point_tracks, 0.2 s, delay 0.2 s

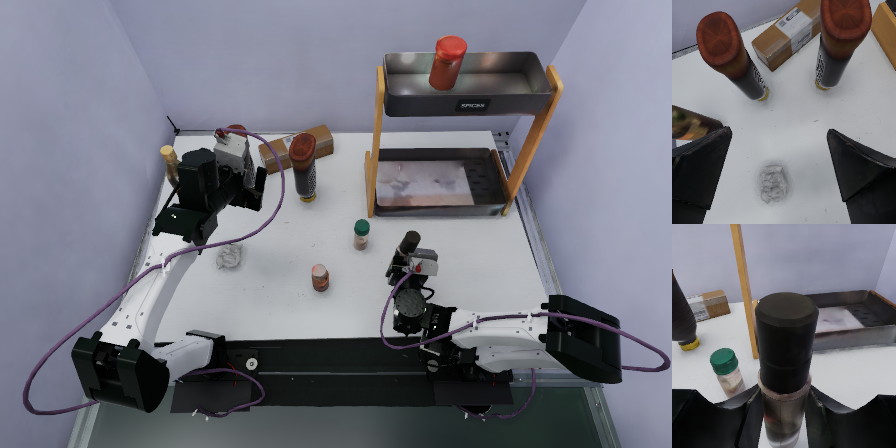R 164 65 880, 12 -86 50, 99 13 -1, 32. L -217 -102 856, 21 -56 80, 95 32 -3, 95. Camera 949, 0 -51 -86
0: (403.9, 300.0, 0.820)
1: (394.2, 250.1, 0.881)
2: (416.0, 252.9, 0.880)
10: (217.6, 206.9, 0.760)
11: (265.4, 187.5, 0.854)
12: (218.7, 172.0, 0.858)

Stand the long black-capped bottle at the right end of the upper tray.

0: (424.1, 262.6, 0.770)
1: (423.3, 213.6, 0.830)
2: (432.4, 215.0, 0.828)
10: (217.6, 206.8, 0.760)
11: (265.4, 187.5, 0.854)
12: (218.7, 172.0, 0.858)
